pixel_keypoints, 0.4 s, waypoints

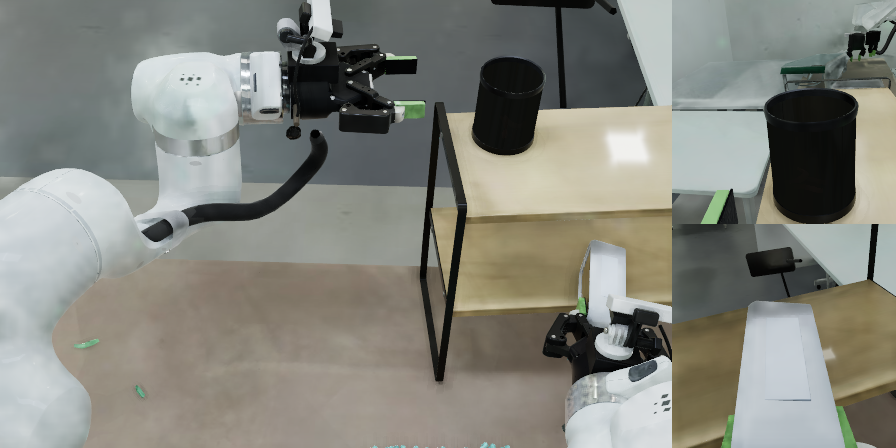R 330 109 1080, 22 -50 84, 97 16 -16, 46. L 105 -169 1076, 100 -2 6, 6 71 -71, 87. Camera 1075, 0 -70 -71

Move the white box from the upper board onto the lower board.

R759665550745578542766584548 L488298500590336500580259500
